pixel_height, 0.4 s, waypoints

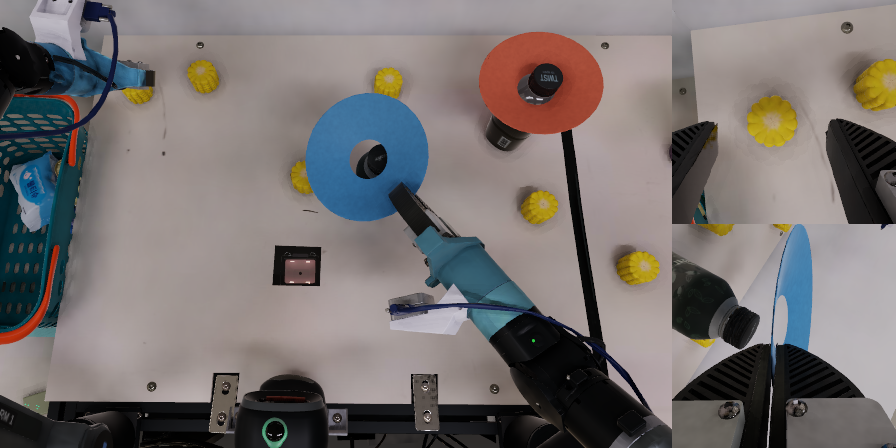R 75 522 181, -50 28 82, -50 -86 -2, 2. L -332 612 407, 8 85 53, 99 0 -14, 69. Camera 841, -1 96 27, 100 1 0

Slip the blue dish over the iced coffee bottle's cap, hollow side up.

R409196300499504499498 L117074229500500500501
